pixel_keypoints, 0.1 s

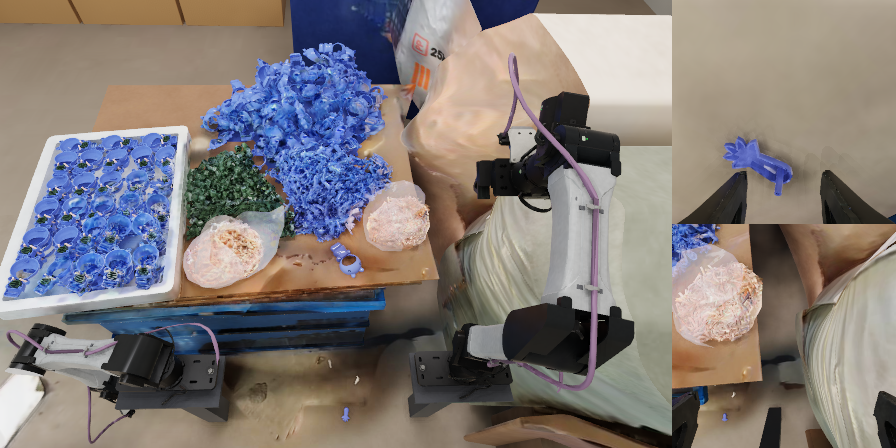R 321 -72 747, -2 9 100, 100 1 2, 90. L -553 520 1211, 9 45 89, -66 -64 39, 38. Camera 1335, 3 -55 -83

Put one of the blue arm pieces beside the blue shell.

R698424500 L305742501324737499331755502
